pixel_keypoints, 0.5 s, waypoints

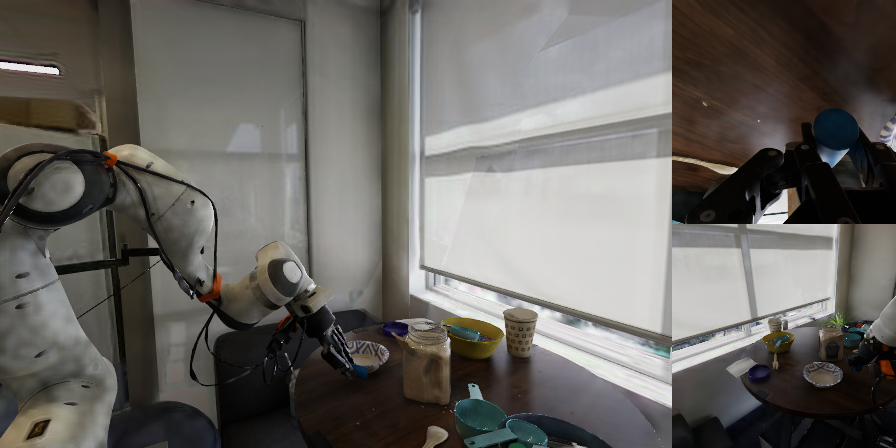R 35 340 770, 57 82 -1, 15 -9 98, 29. Camera 460, -1 -100 -8

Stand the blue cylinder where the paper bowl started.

R501596591499665624500661585
